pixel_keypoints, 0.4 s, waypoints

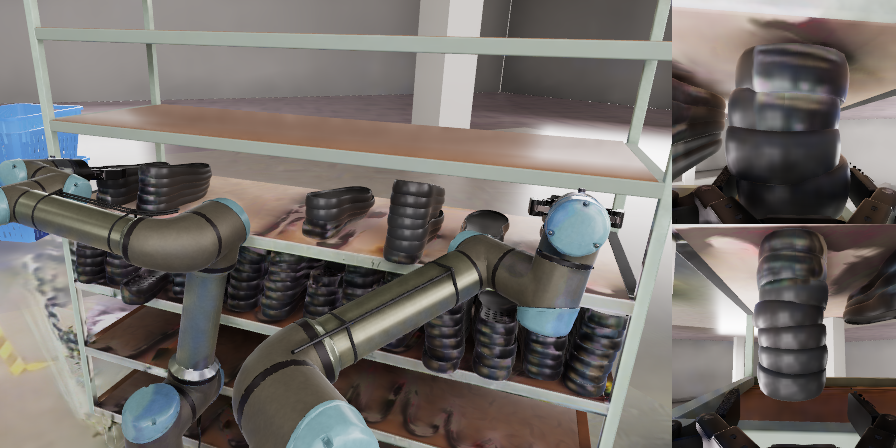R 436 -28 933, 41 -10 91, -91 -16 39, 88. L -632 -148 1434, 29 -13 95, -95 -11 28, 87. Camera 1319, 3 -95 -32

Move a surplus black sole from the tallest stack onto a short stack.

R737485513 L200390409239394418261402388
